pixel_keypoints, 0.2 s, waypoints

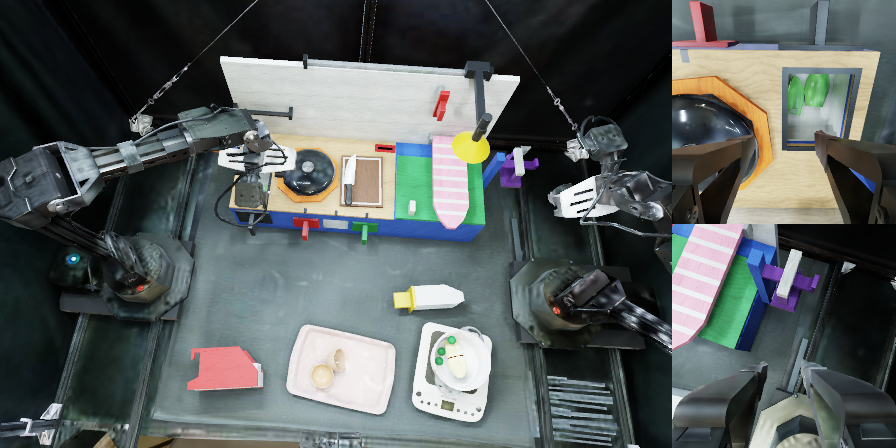R 425 -56 799, -15 -14 98, 97 -23 12, 25. L -154 -109 932, 0 30 95, -100 -6 2, 44. Camera 990, 1 -38 -93

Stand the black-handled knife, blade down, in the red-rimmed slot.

R773464500711461500735452501 L458406479451429486476432486
